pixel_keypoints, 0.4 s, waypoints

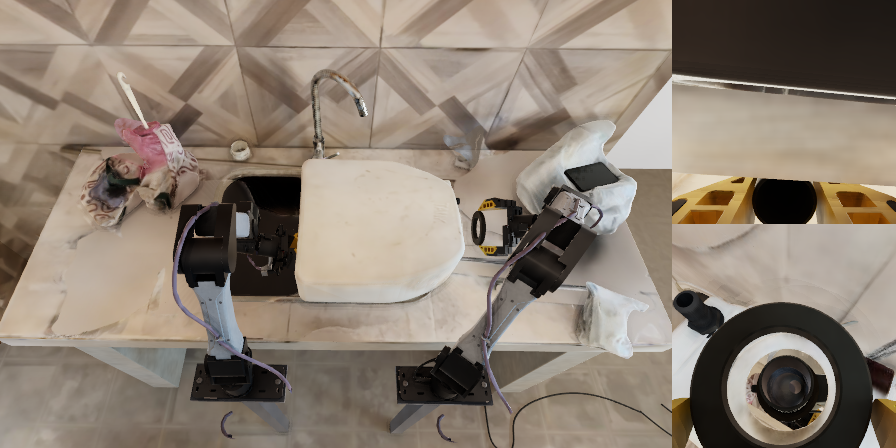R 388 10 1055, -68 4 73, -1 100 -7, 90. L -74 74 1057, 93 18 33, -7 -78 62, 27. Camera 979, 0 -54 -84

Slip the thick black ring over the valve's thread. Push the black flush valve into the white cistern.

R694503500646480498647531501 L428530497473534493473549501
